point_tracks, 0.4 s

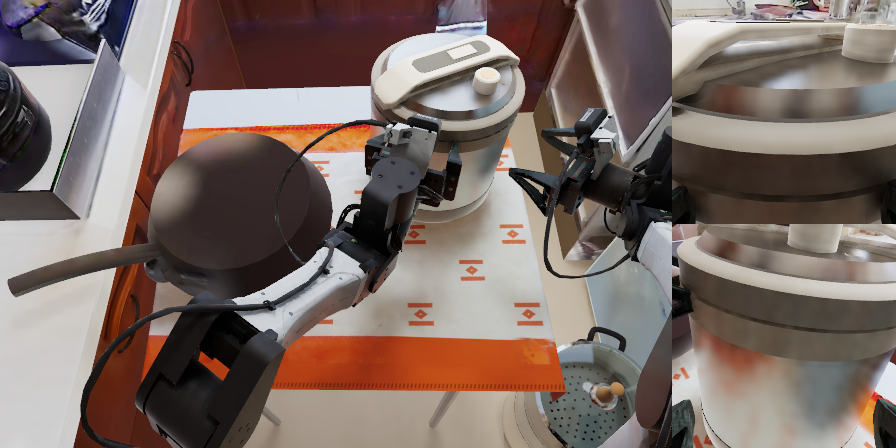R 293 -102 762, -73 -45 51, 65 -68 34, 89. L 129 -120 763, 38 -73 57, 93 28 -26, 88. Camera 852, -7 -49 -87
0: (616.9, 188.5, 0.701)
1: (515.0, 178.7, 0.744)
2: (553.2, 132.2, 0.781)
10: (398.1, 199.8, 0.695)
11: (459.3, 151.2, 0.749)
12: (388.5, 134.1, 0.777)

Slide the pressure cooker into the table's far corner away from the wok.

10: (342.6, 168.8, 0.700)
11: (426.9, 137.6, 0.730)
12: (367.6, 99.7, 0.764)
